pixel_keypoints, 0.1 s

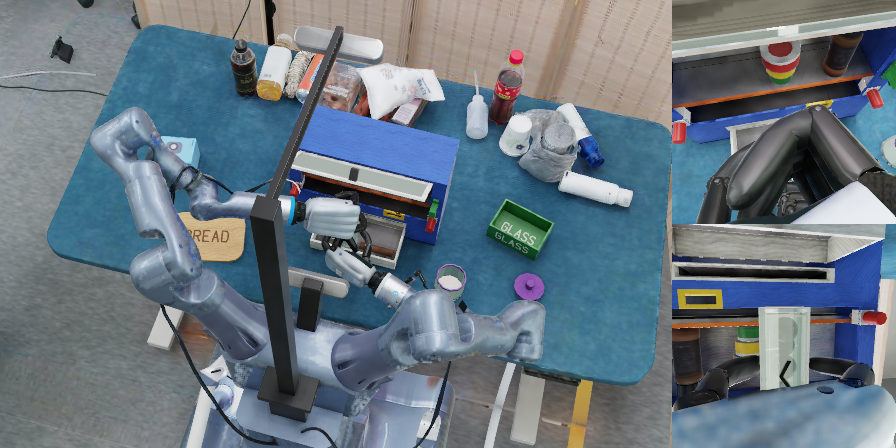R 28 12 1877, 5 -76 65, -100 -5 2, 40, tips -3 92 123, -15 125 147, -20 78 90, -37 80 83, -54 81 72. L 27 -30 1808, 31 -16 94, 89 40 -23, 33, tips 0 94 123, 19 121 150, 19 79 82, 36 83 73, 54 83 67. Camera 1787, 0 -49 -87

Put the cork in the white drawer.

R511574500523509500503507500t500500500i500500500l500500500 L496497506526492505501475506t500500500i500499500r500500500l500500500
